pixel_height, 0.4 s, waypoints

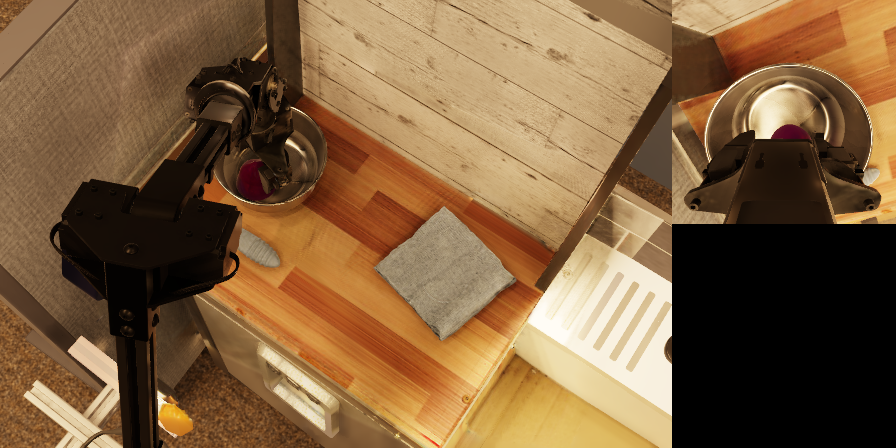R -77 825 425, 0 100 2, 55 2 -84, 48. Camera 856, 0 92 40, 100 0 0

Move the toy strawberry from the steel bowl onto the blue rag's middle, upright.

R259167024497501502501
